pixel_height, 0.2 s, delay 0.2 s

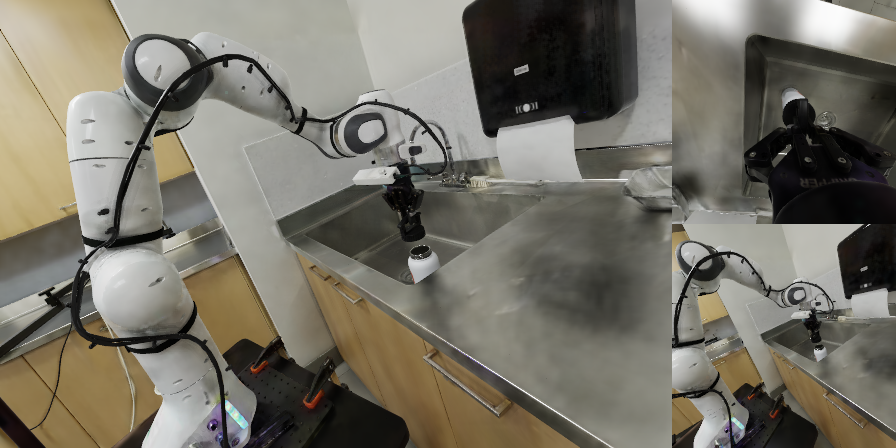R 112 294 781, -1 100 4, -60 -3 80, 18. Camera 641, -10 29 95, 94 34 0

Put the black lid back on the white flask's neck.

R413230303495503499482
